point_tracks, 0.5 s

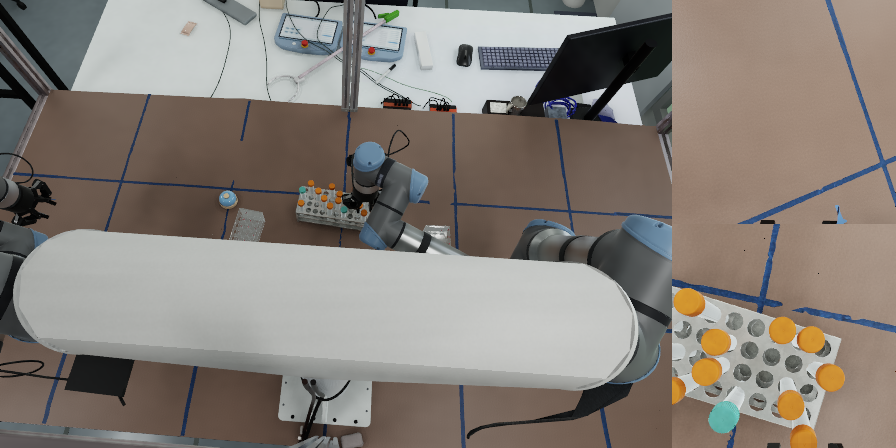R 87 -49 1381, 2 39 92, 99 -13 3, 34. L -848 -45 1304, -2 18 98, 39 -91 17, 36. Camera 1394, 0 -42 -91
0: (365.4, 190.2, 1.271)
1: (355.4, 209.2, 1.381)
2: (372.6, 207.0, 1.382)
10: (19.2, 199.3, 1.186)
11: (51.7, 200.2, 1.309)
12: (42.2, 217.3, 1.299)

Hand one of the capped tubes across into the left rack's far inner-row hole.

0: (365.8, 192.0, 1.283)
1: (355.8, 210.8, 1.392)
2: (372.9, 208.6, 1.394)
10: (19.3, 199.4, 1.187)
11: (46.2, 199.8, 1.309)
12: (48.0, 218.0, 1.300)
